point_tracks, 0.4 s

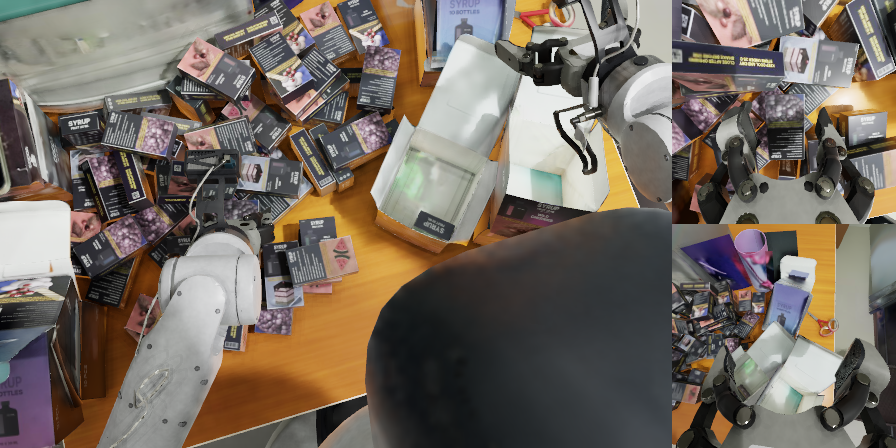R 236 -222 765, -31 -63 71, 93 -37 7, 121. L -137 -12 974, -2 -34 94, 100 -4 1, 71. Camera 1022, 0 -20 -98
0: (611.5, 76.1, 0.680)
1: (490.1, 46.8, 0.760)
2: (604.1, 3.0, 0.771)
10: (228.8, 247.4, 0.861)
11: (271.6, 214.3, 0.974)
12: (207.7, 216.6, 0.973)

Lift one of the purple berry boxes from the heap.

10: (230.7, 250.2, 0.872)
11: (272.9, 217.2, 0.985)
12: (210.2, 219.0, 0.985)
